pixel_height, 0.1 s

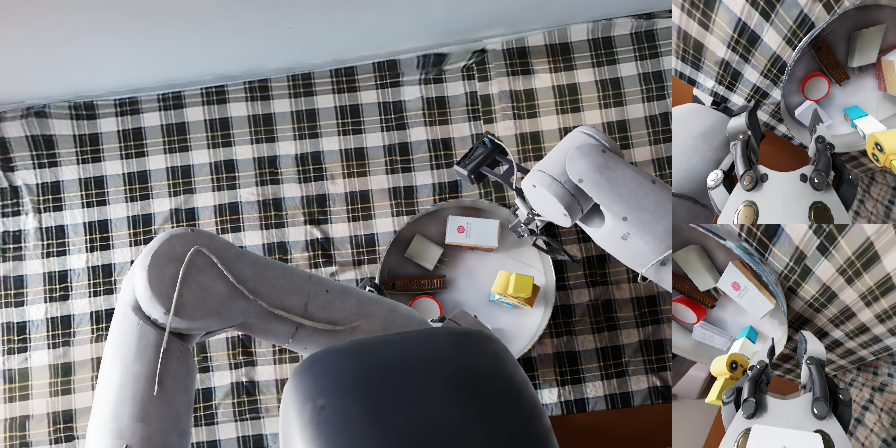R 276 1175 222, 1 100 0, 69 0 72, 31. L 103 1178 40, -12 99 11, 69 0 73, 64. Camera 1277, 0 98 18, 100 0 0

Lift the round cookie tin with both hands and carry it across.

R529216102500500500499 L408348099501501501499
